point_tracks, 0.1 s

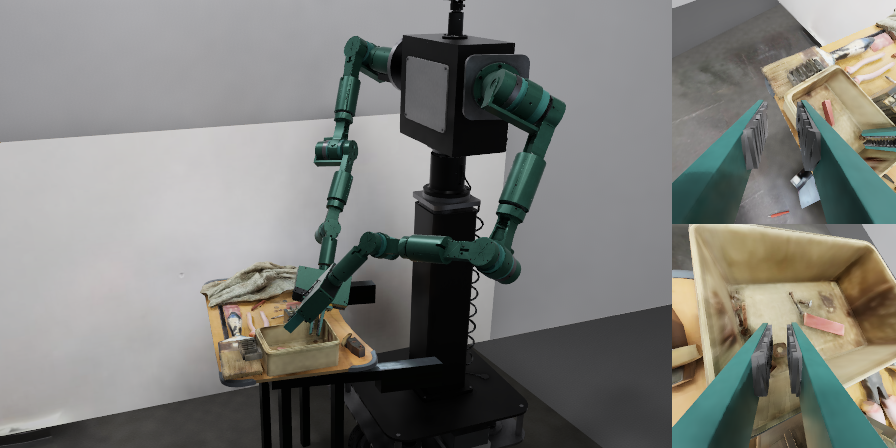R -57 287 1863, -15 93 -34, -97 -20 -12, 13. L -107 243 1683, -62 67 40, 23 -34 91, 25. Camera 966, 0 -94 -34
0: (322.0, 287.6, 1.904)
1: (320.9, 331.3, 1.865)
2: (309.1, 329.0, 1.861)
10: (322.5, 292.3, 1.635)
11: (294.9, 319.2, 1.704)
12: (289.8, 327.7, 1.663)

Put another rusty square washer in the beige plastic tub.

0: (321.7, 286.9, 1.904)
1: (323.2, 331.1, 1.866)
2: (306.1, 327.9, 1.861)
10: (322.7, 293.0, 1.633)
11: (295.0, 319.8, 1.701)
12: (289.9, 328.4, 1.661)
